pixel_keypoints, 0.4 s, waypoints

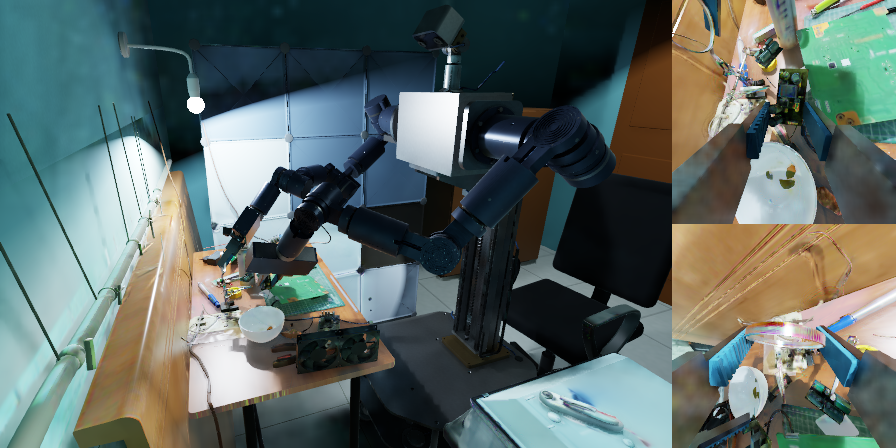R -314 110 1035, -47 83 -30, -21 22 95, 58. L -185 155 999, -42 55 72, 89 11 44, 31. Camera 599, 0 -94 -34

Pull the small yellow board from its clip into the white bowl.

R411505500388557520389560482 L446552496436585489428584503
